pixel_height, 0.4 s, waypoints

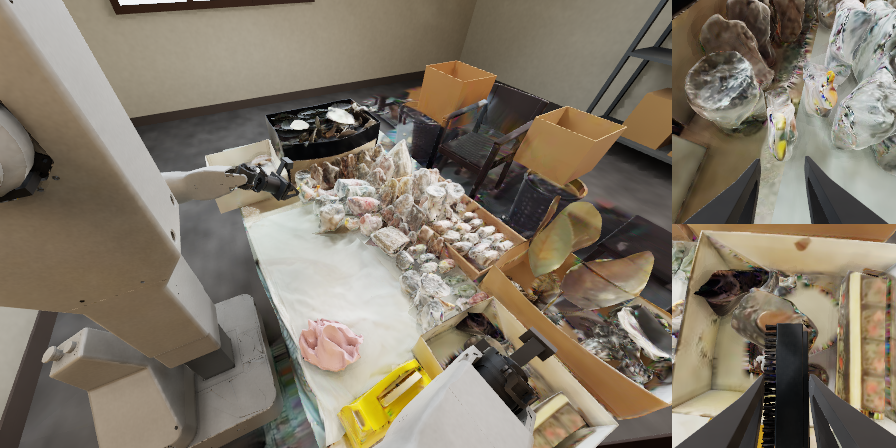R 296 560 144, 47 84 27, 50 1 -87, 35. L -160 631 780, 60 65 47, 62 -1 -78, 35. Camera 721, 0 72 69, 100 0 0

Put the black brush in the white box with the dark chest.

R556422149500508499493 L298192081500500500502
